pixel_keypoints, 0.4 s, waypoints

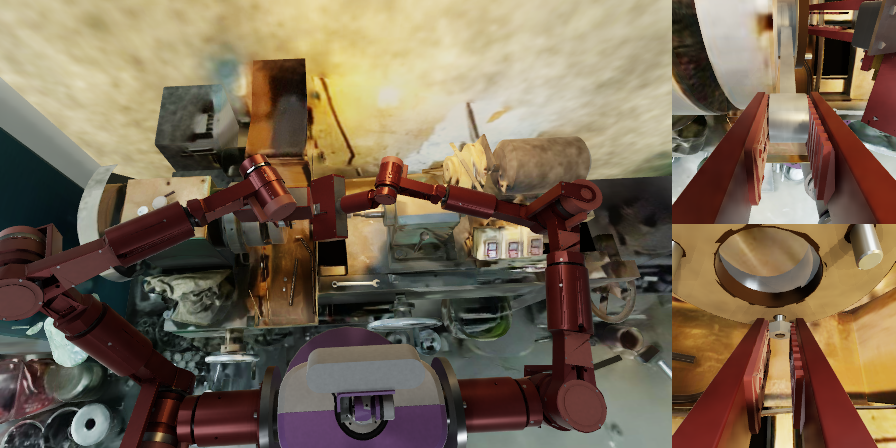R -102 -24 1033, -72 13 68, -5 -99 13, 9. L -131 -5 902, 1 30 95, 100 -5 0, 16. Camera 1105, -1 -38 -92

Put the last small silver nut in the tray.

R495497505465492506463482496 L438471500451496500442497500
